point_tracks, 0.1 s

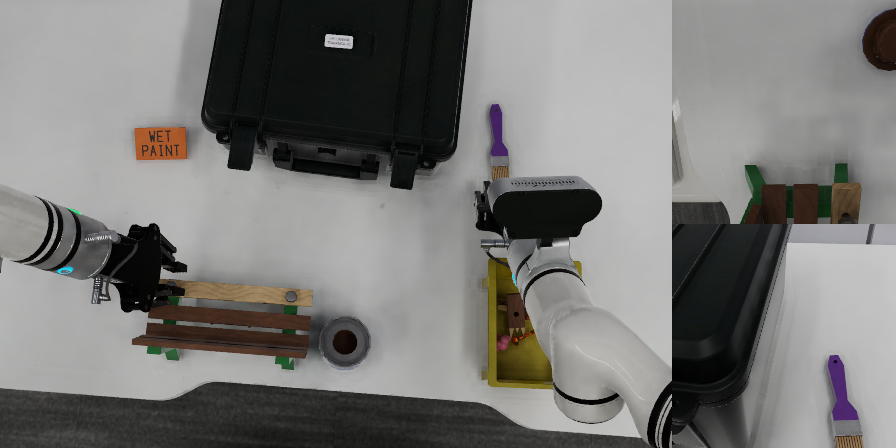R 196 -35 973, -2 -47 88, 100 -4 0, 39. L -174 58 907, 41 25 88, 6 -97 25, 21. Camera 975, 0 -23 -97
0: (531.7, 245.5, 0.867)
1: (482.2, 194.2, 0.973)
2: (533.8, 192.0, 0.973)
10: (97.9, 253.3, 0.801)
11: (173.8, 259.6, 0.912)
12: (169.7, 297.5, 0.902)

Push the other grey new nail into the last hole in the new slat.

0: (531.6, 245.6, 0.867)
1: (482.2, 194.4, 0.973)
2: (533.8, 192.1, 0.973)
10: (107.8, 251.0, 0.798)
11: (175.0, 256.5, 0.912)
12: (170.1, 294.8, 0.903)
